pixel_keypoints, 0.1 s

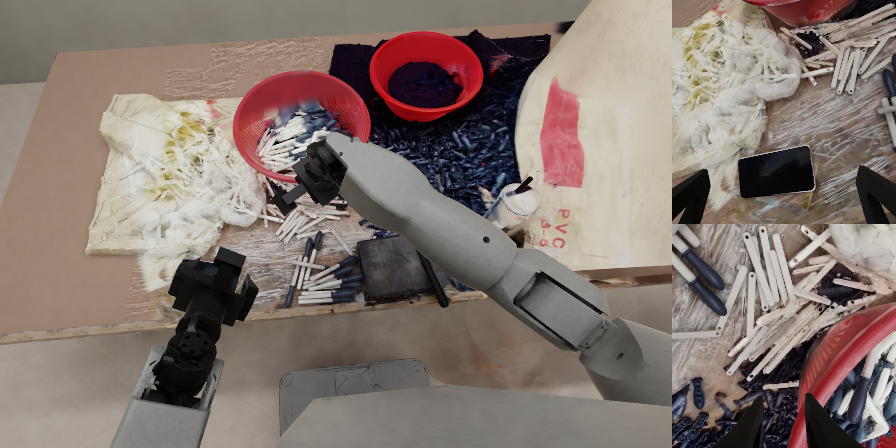R -51 -76 751, -21 19 96, -61 -79 2, 25. L -213 90 621, -8 -44 89, 88 39 27, 89. Base. Head -6 66. Camera 841, 0 -41 -91

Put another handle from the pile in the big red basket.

R486439514485474512473457512 L369638500413585499360557501 B500500500
